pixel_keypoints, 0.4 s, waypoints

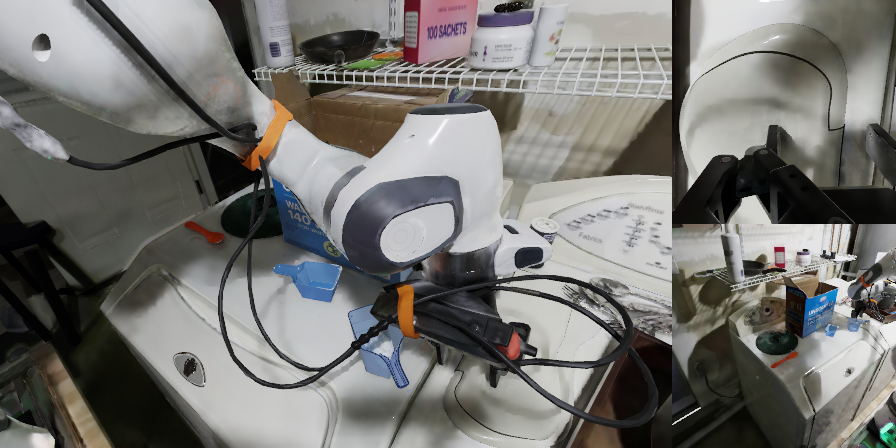R 179 195 445, 23 87 43, -75 -12 65, 61. Camera 442, -9 -82 -57

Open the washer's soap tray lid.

R648629486685748490625711486
